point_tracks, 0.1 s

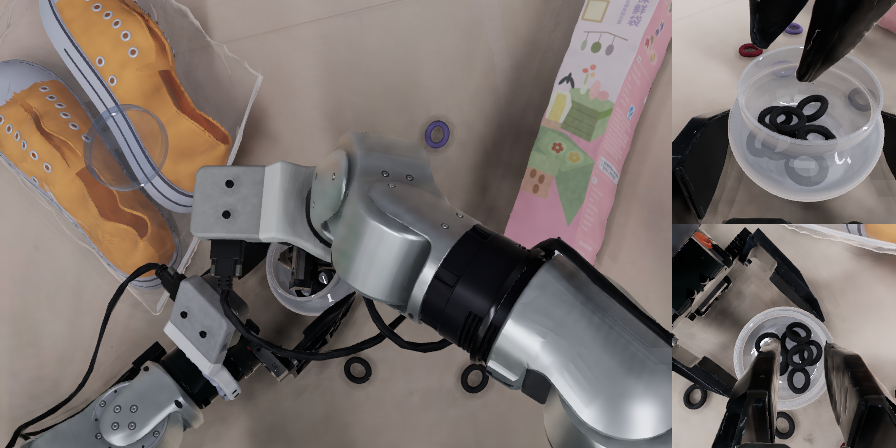R -29 11 707, -30 19 94, 7 -97 22, 27. L -21 36 743, 72 -65 25, 68 62 -38, 75. Camera 713, -31 -22 -93
0: (347.0, 206.1, 0.595)
1: (294.4, 270.8, 0.702)
2: (299.6, 208.9, 0.712)
10: (190.2, 377.3, 0.713)
11: (350.9, 311.0, 0.725)
12: (268.0, 232.4, 0.761)

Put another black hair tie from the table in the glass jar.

0: (406.8, 205.6, 0.567)
1: (364.0, 282.4, 0.675)
2: (362.4, 217.5, 0.687)
10: (189.9, 377.5, 0.713)
11: (343.8, 304.8, 0.727)
12: (273.8, 238.4, 0.758)
